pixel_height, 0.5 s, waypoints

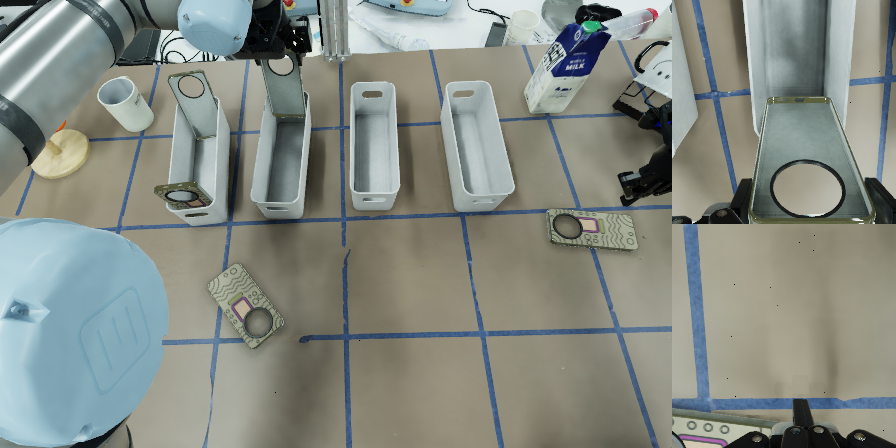R 542 660 343, 0 100 0, 100 0 2, 0. L -135 510 585, 1 97 25, -100 0 5, 78. Camera 693, -4 91 42, 100 5 0

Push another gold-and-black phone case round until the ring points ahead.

R629221018500500500501 L284077143500500500510
